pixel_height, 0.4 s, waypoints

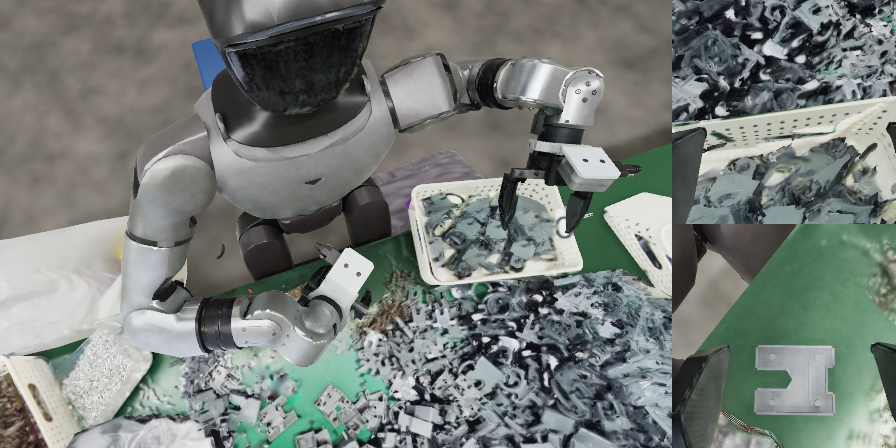R 20 614 78, 31 82 49, 83 2 -56, 64. L 275 493 139, -7 58 -81, -100 -4 6, 81. Camera 668, 0 96 27, 100 0 0

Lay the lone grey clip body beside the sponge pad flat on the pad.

R346283012500501500499 L538224175
